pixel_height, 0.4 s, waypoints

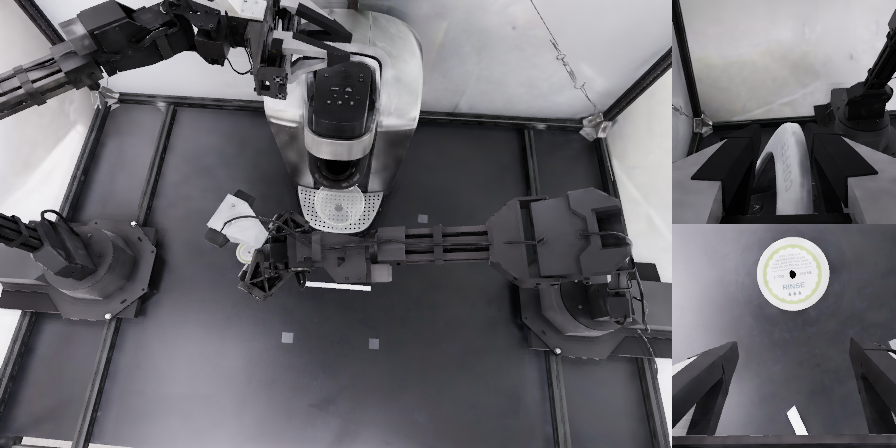R -126 683 200, -42 88 22, 46 -1 89, 60. L 6 373 375, 99 5 -12, -12 3 -99, 24. Camera 786, 0 93 36, 100 0 0

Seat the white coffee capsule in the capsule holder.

R245245076501500501501 L343024403465497505499
